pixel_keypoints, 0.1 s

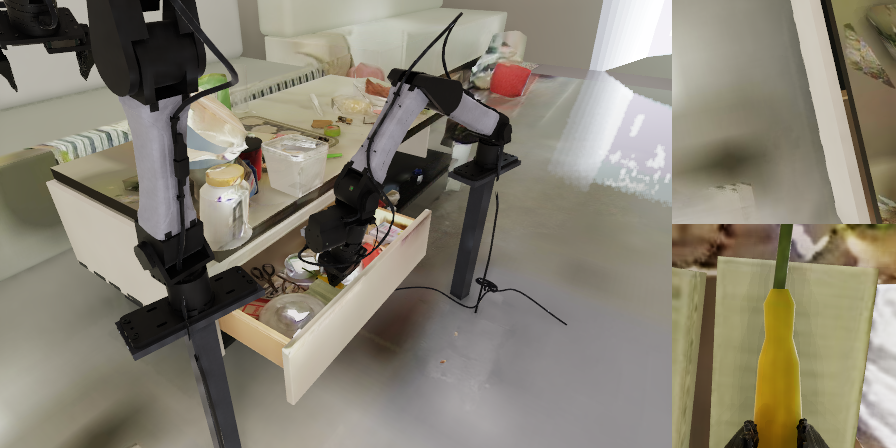R -2 127 951, -21 73 64, 58 -44 69, 14. L -440 -226 646, -32 56 77, 74 -35 57, 94. Camera 458, 0 -85 -53

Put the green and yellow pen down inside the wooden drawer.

R512532508498591512503584502 L197168500255272500171289500
